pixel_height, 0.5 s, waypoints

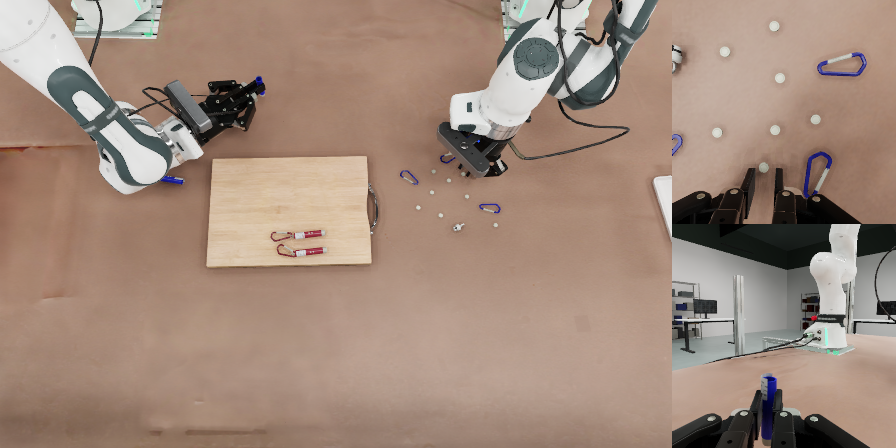R -161 944 619, 78 -1 62, 62 1 -78, 13. L 287 1010 464, -8 100 -6, -63 0 78, 20. Camera 1030, 0 95 32, 100 0 0

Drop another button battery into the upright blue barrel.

R258087086500500500487 L468168013500501500499
